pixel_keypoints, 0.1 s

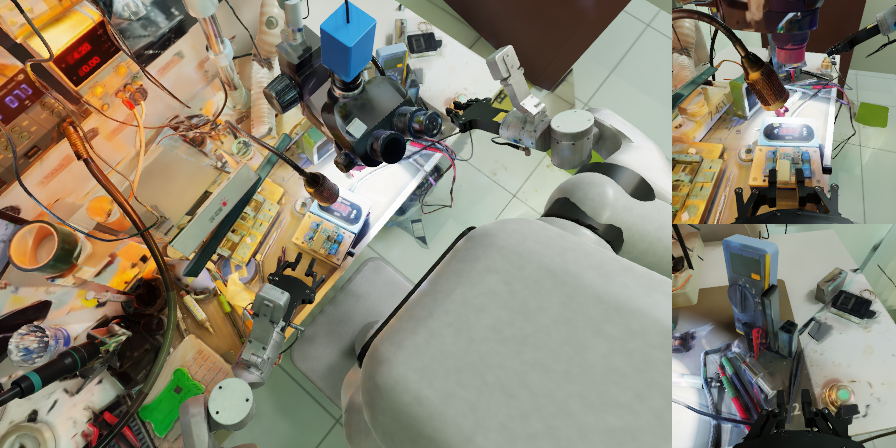R 256 -246 818, -53 -43 73, 76 -63 18, 17. L -58 72 697, 36 -75 56, 93 37 -10, 19. Camera 824, 0 -26 -96

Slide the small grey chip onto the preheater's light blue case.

done
